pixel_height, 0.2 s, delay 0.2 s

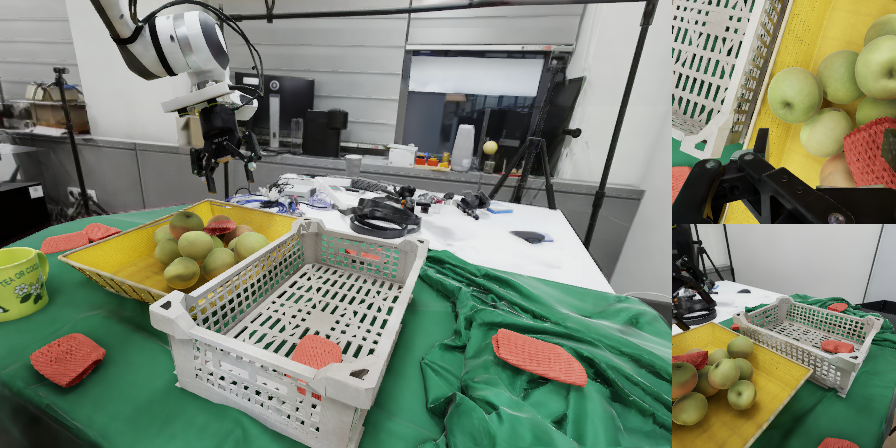R -208 171 666, 28 86 -44, -94 33 5, 83. Camera 357, 2 34 94, 100 -5 0

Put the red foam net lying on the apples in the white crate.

R221186176500483516501
